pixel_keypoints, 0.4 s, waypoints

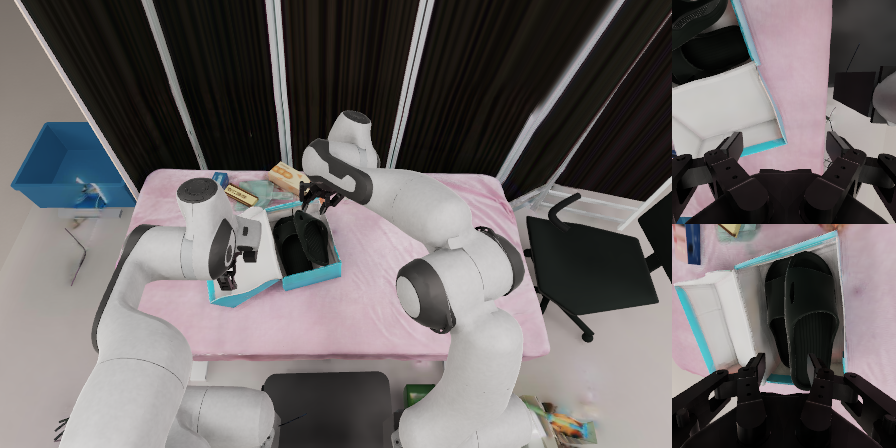R -65 -48 1138, -35 63 69, 93 13 35, 45. L -249 112 951, -2 53 85, -1 85 -53, 85. Camera 1171, 2 -54 -84

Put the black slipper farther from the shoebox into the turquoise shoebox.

R492432503467473501489479503
